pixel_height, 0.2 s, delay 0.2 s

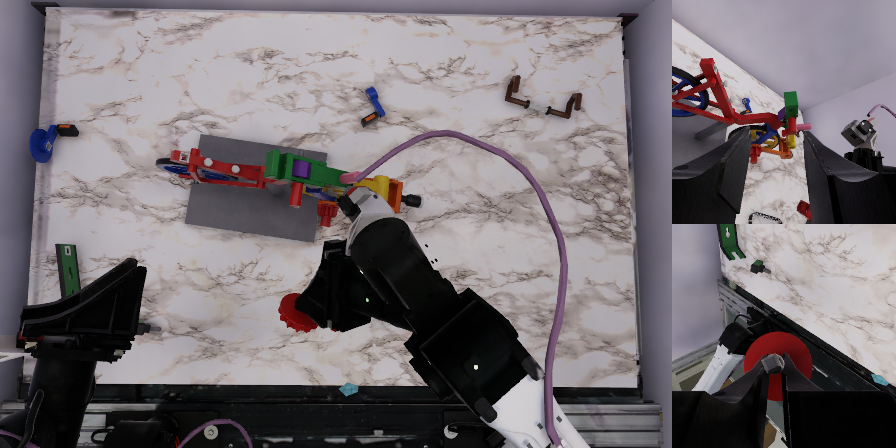R -29 584 -45, -70 69 19, 72 68 15, 12. L -234 522 -12, 21 -2 98, 55 -82 -14, 38. Camera 853, 1 100 8, 100 -1 0

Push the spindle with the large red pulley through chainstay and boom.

R323299293471519522488 L178289308514518527493
